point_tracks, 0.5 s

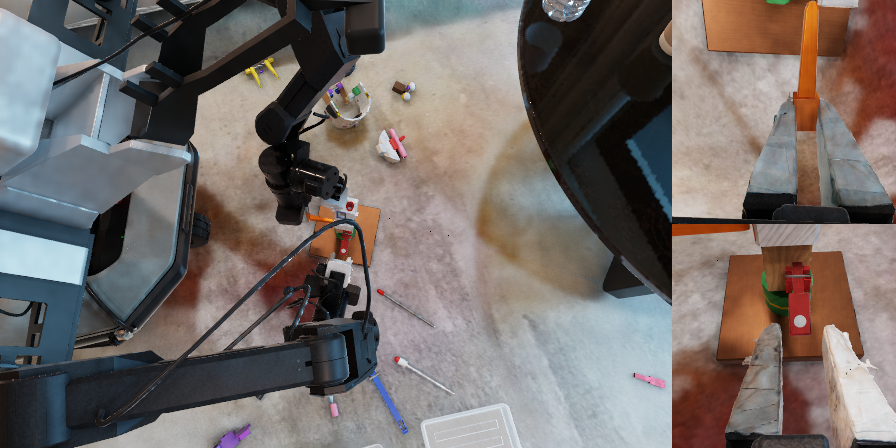R 9 76 932, 21 -73 65, 97 22 -6, 22. L -66 -20 921, 18 41 90, -17 91 -38, 15. Camera 987, 0 -33 -94
0: (327.3, 311.3, 0.853)
1: (330.2, 258.9, 0.933)
2: (350.2, 263.6, 0.930)
10: (286.7, 185.6, 0.814)
11: (301.5, 222.1, 0.915)
12: (305.0, 206.3, 0.928)

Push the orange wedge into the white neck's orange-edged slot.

0: (327.3, 311.2, 0.853)
1: (330.4, 258.9, 0.933)
2: (349.9, 263.5, 0.931)
10: (288.2, 186.8, 0.813)
11: (303.8, 219.4, 0.917)
12: (305.7, 210.5, 0.925)
